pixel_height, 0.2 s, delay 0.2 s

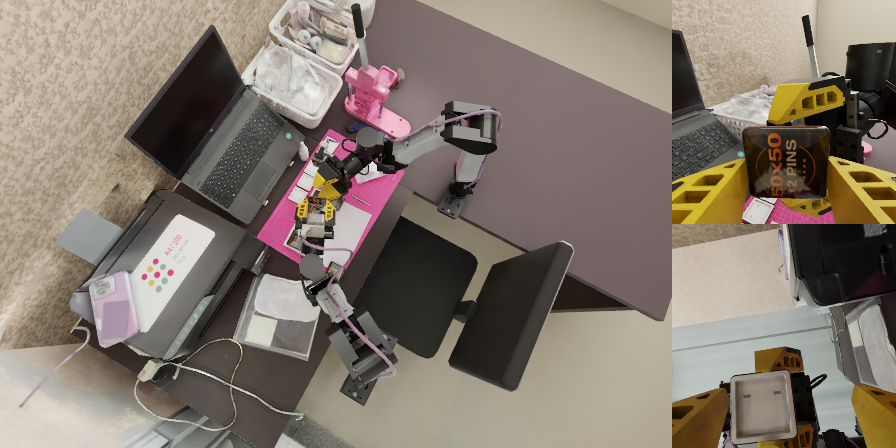R -45 938 339, -76 1 -64, 10 99 -9, 78. L -51 917 295, 8 -10 99, 100 -2 -8, 48. Camera 1147, 0 97 25, 100 0 0

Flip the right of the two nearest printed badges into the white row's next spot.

R321189232502500509501 L317204230500500500493
